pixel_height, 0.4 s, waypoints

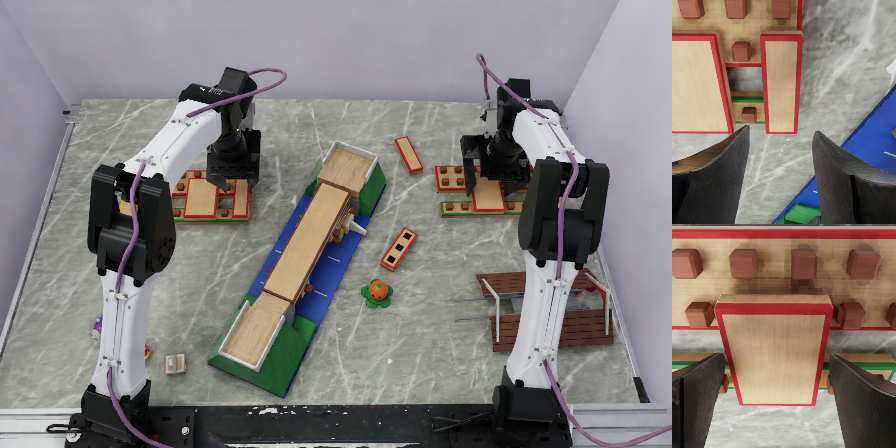R 342 938 670, -1 97 24, 100 0 2, 77. L -165 892 637, 2 97 26, 100 -2 1, 46. Camera 974, 3 85 52, 100 -3 0

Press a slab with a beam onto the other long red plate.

R491187059496500500502 L238184082500500500501
